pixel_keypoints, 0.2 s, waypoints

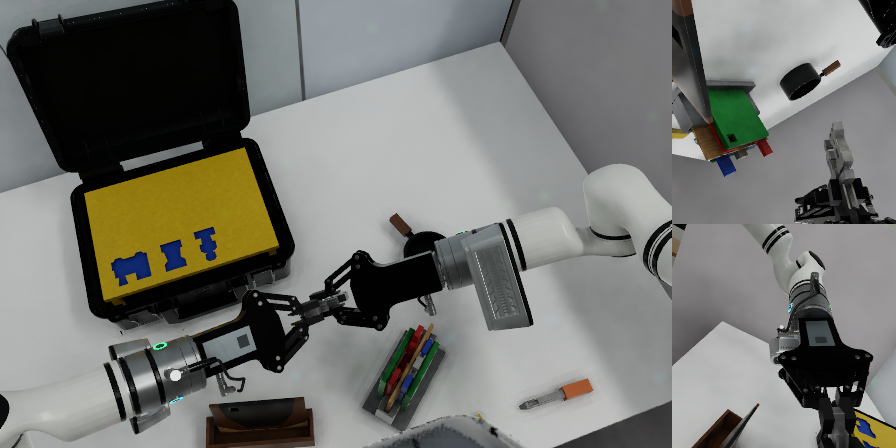R -15 91 685, -93 30 21, -31 -95 -2, 13. L -28 97 662, 86 -29 42, -31 -95 -2, 8. Camera 841, 0 -48 -88

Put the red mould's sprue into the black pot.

R588576500490633500485608501 L372693500472619500478645500
